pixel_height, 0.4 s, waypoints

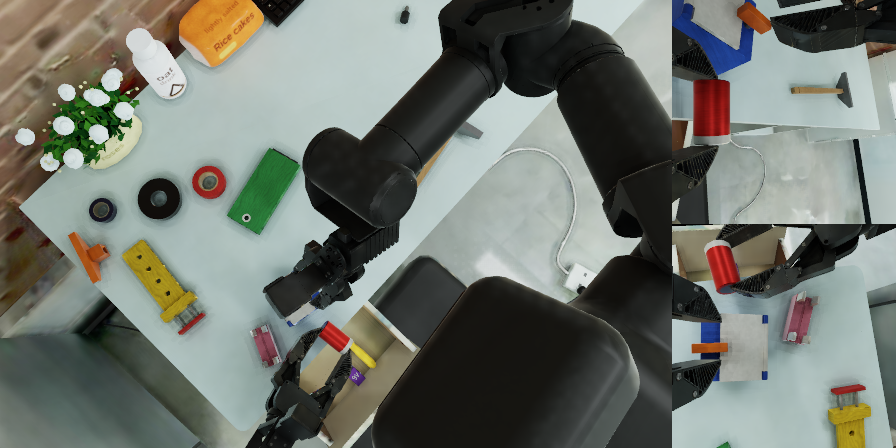R -46 882 44, -30 93 -22, -58 0 81, 36. L -7 953 -55, 48 47 74, 77 17 -61, 61. Camera 998, 0 99 17, 100 0 0

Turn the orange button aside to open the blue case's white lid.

R308285099500499501499 L328337039500499500459
